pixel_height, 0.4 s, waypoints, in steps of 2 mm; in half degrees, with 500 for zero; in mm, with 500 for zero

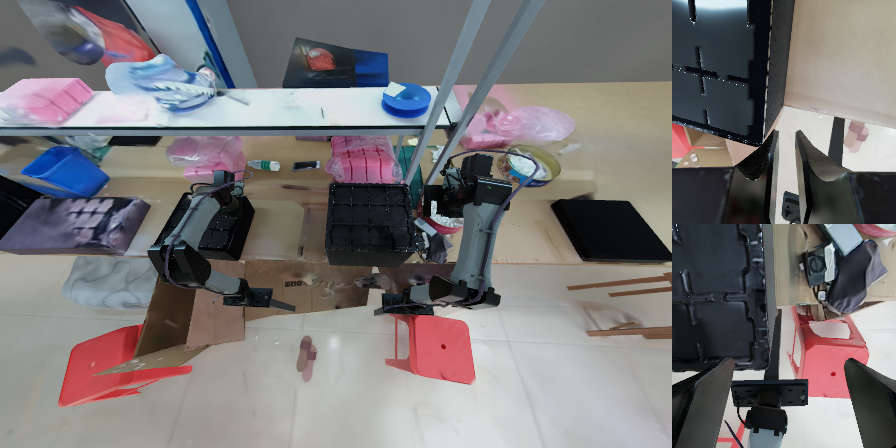R 334 581 339, 4 89 46, 100 -1 -7, 87. L -482 722 429, -29 89 35, 95 30 2, 13. Camera 1740, -3 88 46, 100 4 0

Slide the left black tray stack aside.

L245224441494493518487
